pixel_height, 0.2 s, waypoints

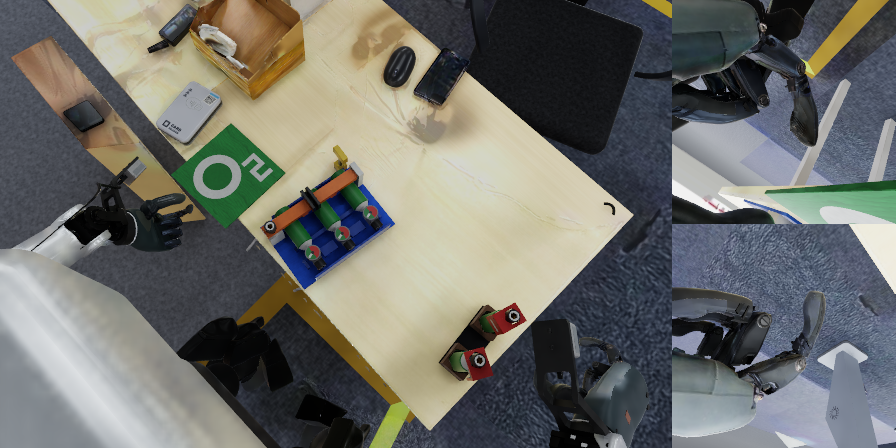R 329 690 15, -15 89 44, 82 -13 56, 51, tips 23 92 131, 2 162 142, -23 94 76, -48 99 82, -69 120 74. L -311 898 327, 93 0 36, 0 -100 1, 41, tips 19 -61 78, 10 -144 140, -18 -102 65, -33 -120 76, -54 -128 64. Camera 901, 0 95 30, 100 0 0

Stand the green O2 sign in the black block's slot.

R566359211500500500505t500500500i500500500 L185203003500500500498t500500500
